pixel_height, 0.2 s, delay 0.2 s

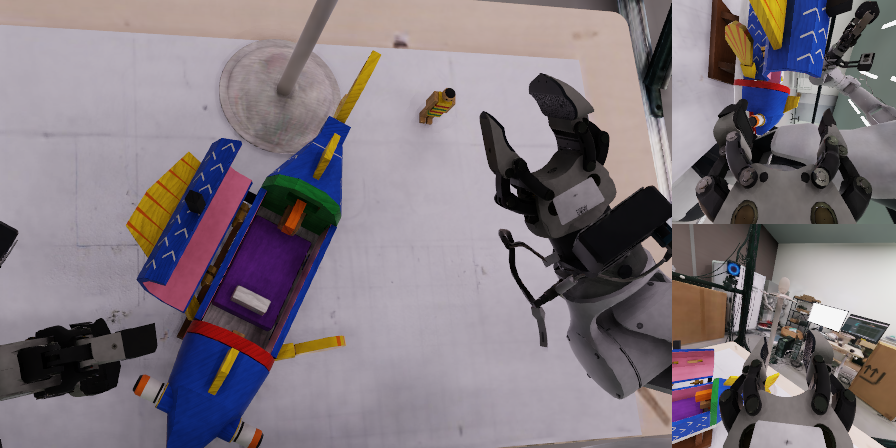R 298 523 273, -63 -37 68, 78 -30 55, 52. L 13 678 87, 93 24 27, 24 -97 3, 89. Camera 852, 26 92 28, 96 -27 0

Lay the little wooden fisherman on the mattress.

R506105281475524505501 L132346174500500500501
